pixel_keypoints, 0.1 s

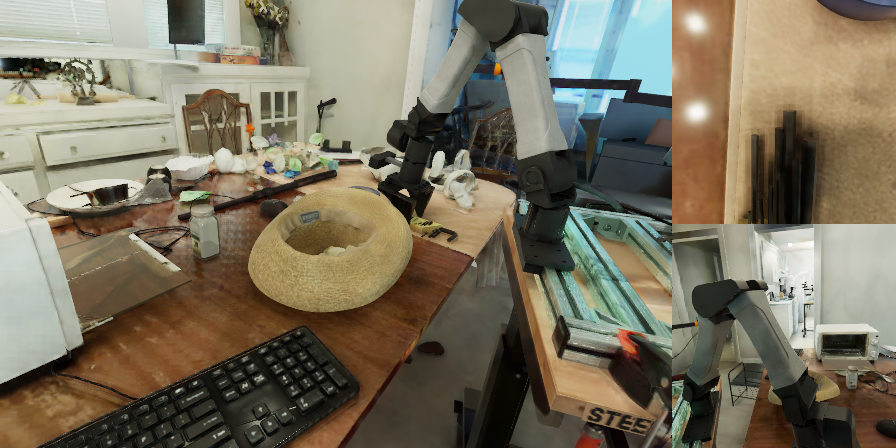R 200 -16 942, -18 84 51, 60 -32 74, 74. Camera 389, 5 -91 -41

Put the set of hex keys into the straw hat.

R594434493573507493588491487
